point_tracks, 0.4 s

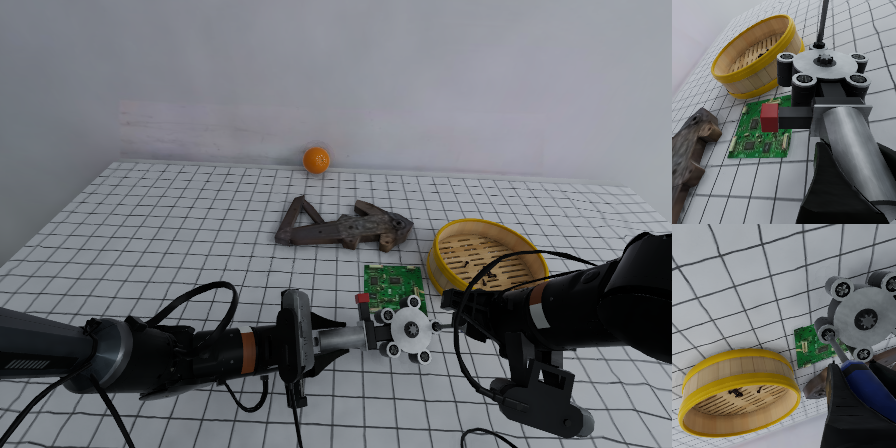R 169 128 389, -19 35 92, -94 -34 -7, 20. L 3 167 444, 84 8 53, 12 94 -33, 29. Camera 512, 4 -73 -68
0: (546.7, 318.5, 0.279)
1: (483.2, 329.5, 0.390)
2: (454.9, 319.6, 0.388)
10: (257.1, 350.4, 0.380)
11: (340.3, 357.1, 0.436)
12: (336.4, 321.3, 0.452)

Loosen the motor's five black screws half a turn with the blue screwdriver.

0: (558.4, 319.7, 0.267)
1: (482.1, 327.7, 0.378)
2: (467.5, 322.1, 0.377)
10: (257.1, 350.4, 0.380)
11: (339.1, 346.3, 0.440)
12: (337.5, 331.6, 0.447)
